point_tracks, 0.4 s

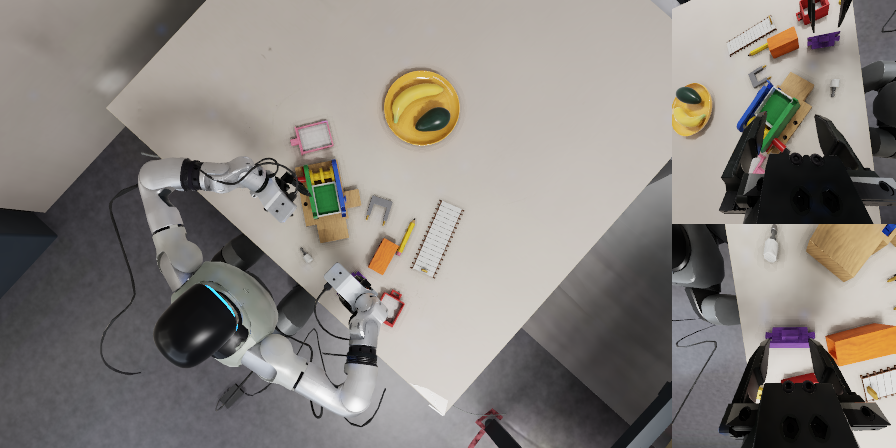R 33 157 1263, -28 -21 94, 70 -71 5, 49. L -86 -47 1181, 62 36 70, -69 68 27, 61. Camera 1327, 0 -4 -100
0: (365.0, 303.4, 1.150)
1: (339.6, 296.3, 1.261)
2: (358.8, 276.5, 1.264)
10: (262.1, 182.9, 1.097)
11: (287.8, 215.8, 1.191)
12: (310.7, 192.1, 1.170)

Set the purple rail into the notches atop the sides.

0: (363.6, 299.9, 1.180)
1: (339.5, 292.2, 1.291)
2: (356.9, 274.3, 1.294)
10: (262.1, 182.9, 1.097)
11: (287.9, 215.7, 1.191)
12: (310.6, 192.3, 1.170)
